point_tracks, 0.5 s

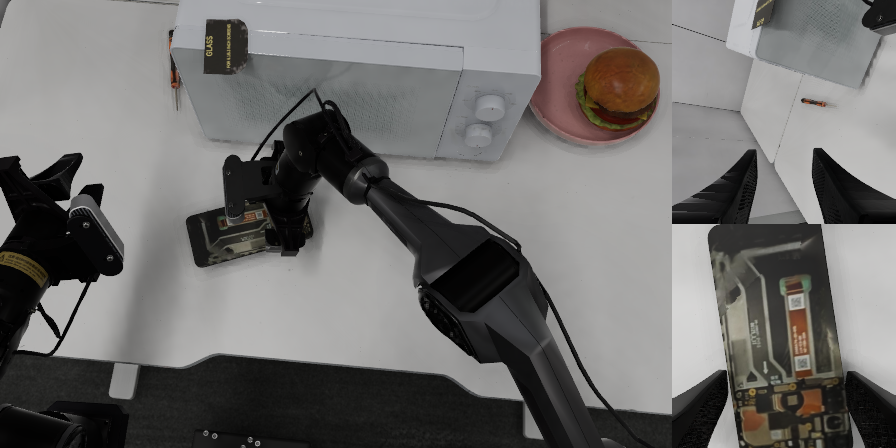R -92 -8 965, -31 40 86, -11 -92 38, 83. L -276 -50 731, 14 -71 68, 25 70 67, 38. Camera 942, 0 -34 -94
0: (293.2, 180.2, 0.861)
1: (274.6, 251.5, 0.946)
2: (269.3, 185.9, 0.985)
10: (30.8, 260.8, 0.649)
11: (94.2, 196.9, 0.750)
12: (67.0, 157.1, 0.711)

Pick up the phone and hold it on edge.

0: (346.9, 177.1, 0.823)
1: (312.9, 248.5, 0.903)
2: (310.5, 188.3, 0.941)
10: (72.9, 239.3, 0.667)
11: (141.4, 178.0, 0.763)
12: (126.7, 139.2, 0.719)
